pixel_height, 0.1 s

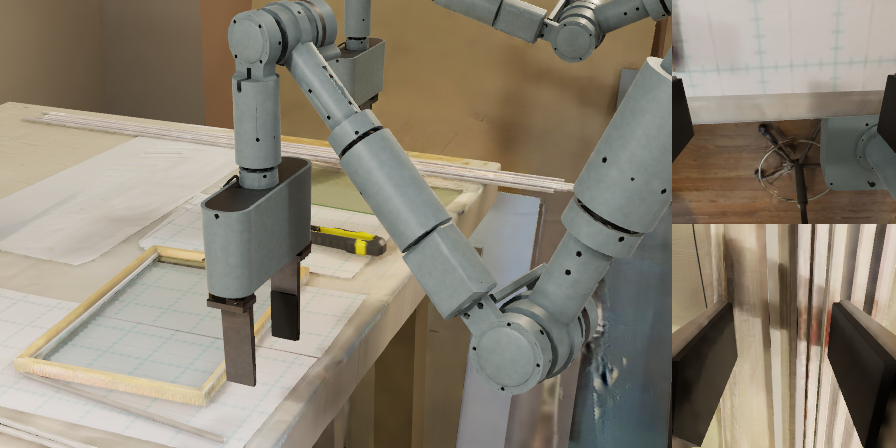R 32 549 1637, -1 100 0, 39 0 92, 44. L -71 506 903, 0 100 0, 39 0 92, 88. Camera 573, 0 38 92, 100 0 0

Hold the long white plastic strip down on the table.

R355152024500499499457 L263348068
